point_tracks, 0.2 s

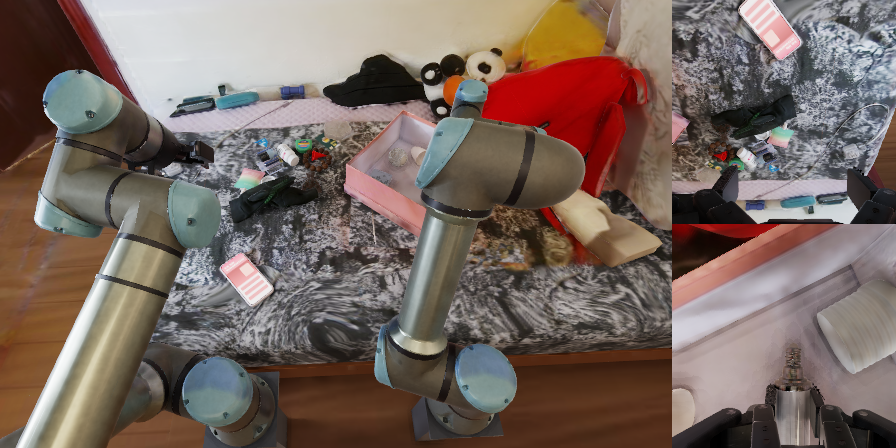R 349 -158 1232, 3 57 82, 40 75 -53, 28. L -300 -118 769, 1 9 100, -100 5 0, 88. Camera 980, -3 -57 -82
0: (454.8, 146.4, 1.133)
1: (442.2, 169.0, 1.245)
2: (450.6, 179.4, 1.219)
10: (155.2, 147.1, 0.649)
11: (156.6, 165.7, 0.769)
12: (211.0, 162.8, 0.768)

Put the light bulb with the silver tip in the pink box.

0: (454.0, 149.2, 1.142)
1: (443.9, 174.3, 1.246)
2: (447.4, 178.7, 1.236)
